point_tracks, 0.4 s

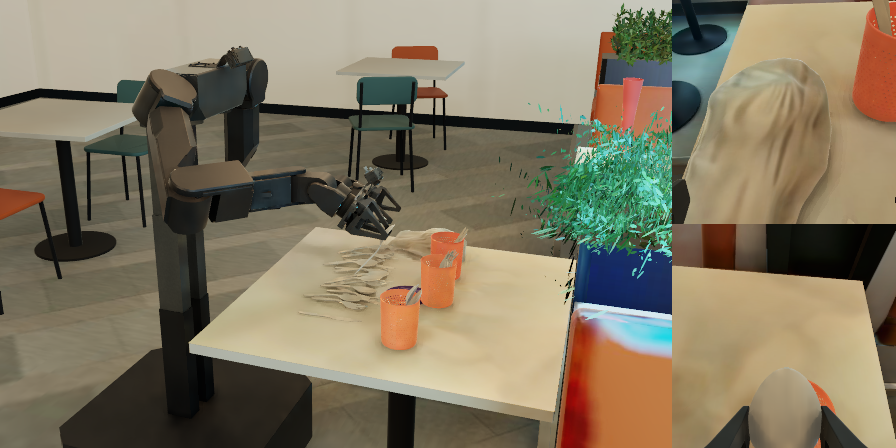R 105 19 1644, 81 58 -8, -28 28 -92, 33. L 162 -29 2166, 88 45 -13, -31 35 -88, 99. Camera 833, 0 -94 -34
0: (339.3, 200.8, 1.654)
1: (386.9, 229.1, 1.669)
2: (381.5, 236.1, 1.620)
10: (355.4, 195.2, 2.182)
11: (387.4, 221.1, 2.114)
12: (397.5, 207.1, 2.219)

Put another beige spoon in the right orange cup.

0: (352.8, 209.8, 1.649)
1: (405.7, 229.1, 1.642)
2: (399.3, 236.0, 1.601)
